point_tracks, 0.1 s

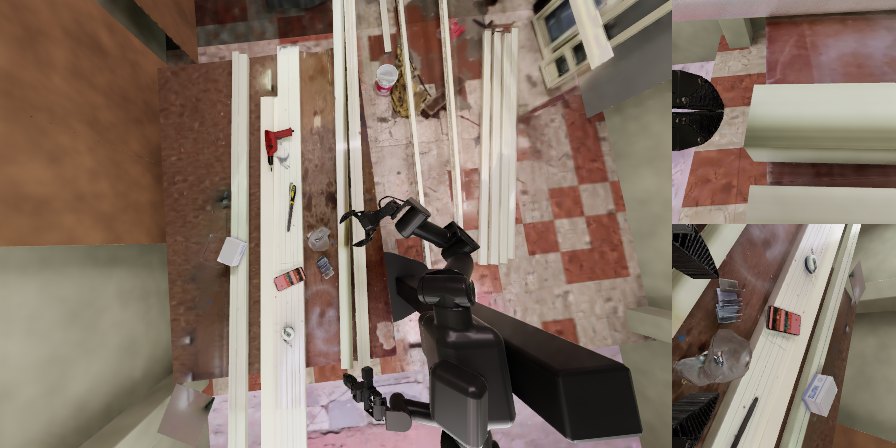R 42 50 966, -71 46 54, -51 -86 6, 105. L 50 804 1133, -53 8 84, 85 3 53, 0. Camera 1231, 0 -8 -100
0: (366.3, 222.7, 0.901)
1: (352.6, 247.2, 0.962)
2: (338.1, 223.2, 0.970)
10: (359.9, 390.1, 1.032)
11: (347.1, 376.4, 1.138)
12: (344.0, 377.7, 1.128)

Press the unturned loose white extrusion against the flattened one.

10: (359.0, 390.5, 1.032)
11: (346.5, 376.9, 1.139)
12: (343.3, 378.2, 1.128)
